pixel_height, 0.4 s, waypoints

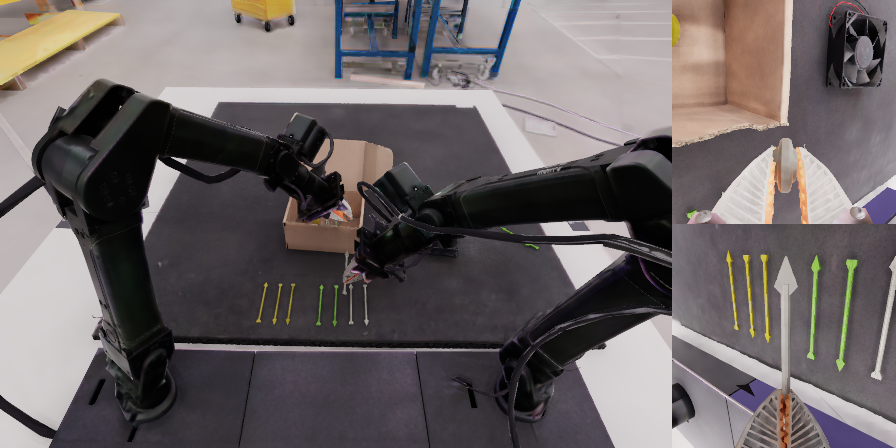R 27 521 405, -64 77 3, 77 64 -3, 2. L 21 501 549, 63 75 20, 77 -63 -8, 9. Camera 629, 0 69 72, 100 0 0

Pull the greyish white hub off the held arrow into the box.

R368290075497501458498 L324204124499502550491
